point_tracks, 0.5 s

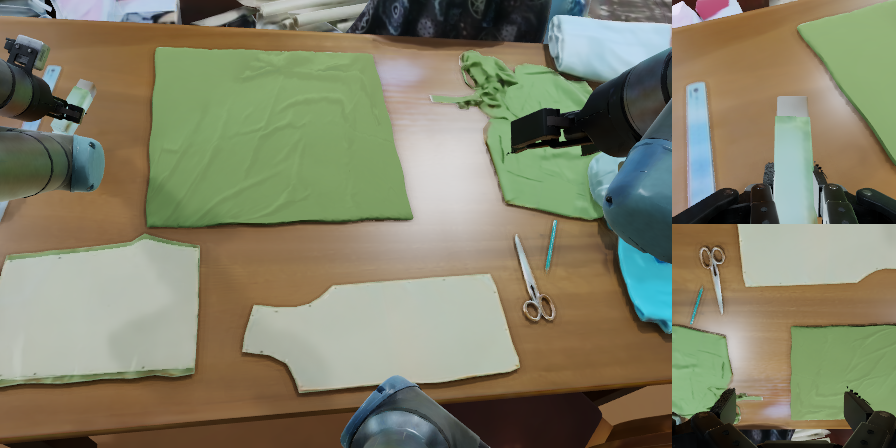R 251 -93 628, -18 7 98, -98 1 -18, 88. L -485 -201 962, 2 -1 100, 95 31 -2, 31. Camera 847, 15 -52 -84
0: (620.0, 118.2, 0.510)
1: (589.1, 146.1, 0.638)
2: (506.4, 144.8, 0.618)
10: (28.6, 98.6, 0.842)
11: (81.7, 117.5, 0.961)
12: (55.4, 109.0, 0.962)

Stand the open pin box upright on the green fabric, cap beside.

10: (33.6, 92.1, 0.846)
11: (79.4, 111.0, 0.965)
12: (69.4, 107.1, 0.966)
